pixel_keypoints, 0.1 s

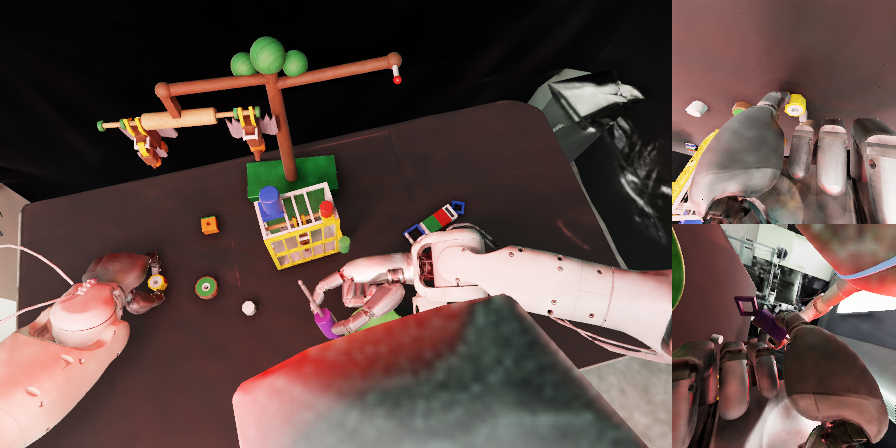R -10 155 643, -61 78 -12, 62 38 -69, 22, tips -42 -82 196, -40 -112 197, -23 -78 100, -3 -80 92, 15 -86 82. L -350 117 806, 0 36 93, -34 -88 34, 27, tips -43 83 194, -42 120 196, -19 78 98, 0 79 93, 19 85 82. Camera 806, 0 -36 -93

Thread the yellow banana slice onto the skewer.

R520569494470655482477666506t500501500i500500500 L293565500321582494323596506
